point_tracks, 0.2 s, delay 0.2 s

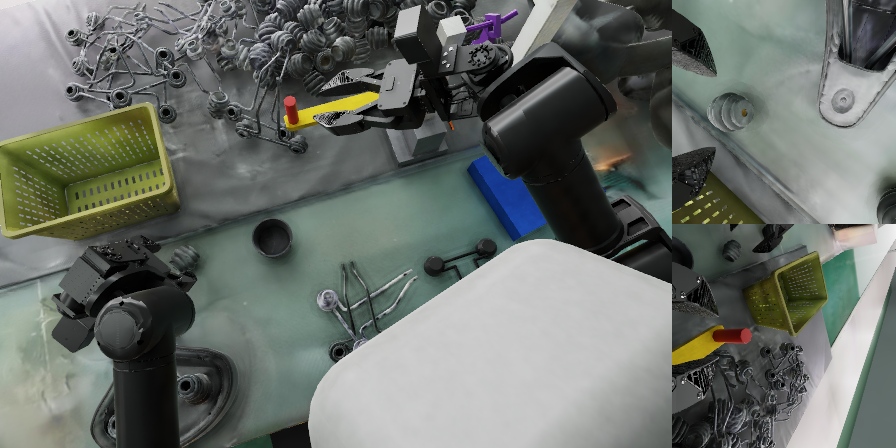R -21 -184 696, -84 -4 54, 22 -94 28, 40. L -302 70 836, 6 -1 100, -79 -62 4, 70. Camera 894, 0 -29 -96
0: (392.7, 96.4, 0.631)
1: (317.9, 122.3, 0.687)
2: (326.7, 88.9, 0.704)
10: (142.9, 268.4, 0.716)
11: (155.8, 246.4, 0.838)
12: (193.0, 276.2, 0.834)

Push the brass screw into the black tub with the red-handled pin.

0: (371.8, 99.5, 0.647)
1: (300.5, 124.7, 0.704)
2: (309.5, 92.4, 0.721)
10: (154.7, 263.1, 0.749)
11: (163.9, 245.7, 0.871)
12: (199.5, 274.6, 0.866)
